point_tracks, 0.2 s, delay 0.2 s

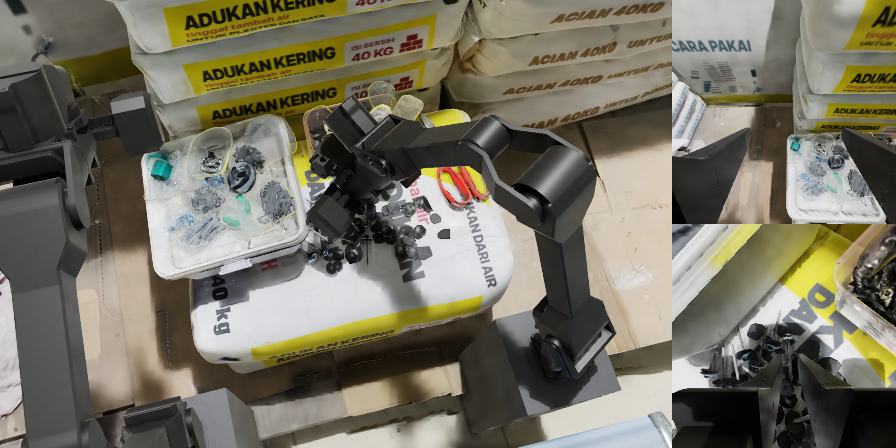R 3 -39 1080, -39 28 88, 55 -69 46, 14. L -292 -122 743, -20 -49 85, 97 -23 9, 86. Camera 1025, 0 -36 -93
0: (369.8, 175.3, 0.974)
1: (332.3, 207.2, 1.072)
2: (343.7, 193.3, 1.088)
10: (61.1, 158.9, 0.641)
11: (124.9, 106.1, 0.748)
12: (30.6, 126.1, 0.738)

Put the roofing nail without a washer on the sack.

0: (368.5, 175.6, 0.970)
1: (336.8, 208.5, 1.071)
2: (346.0, 195.9, 1.084)
10: (61.1, 159.0, 0.641)
11: (124.8, 106.3, 0.748)
12: (30.6, 126.3, 0.738)
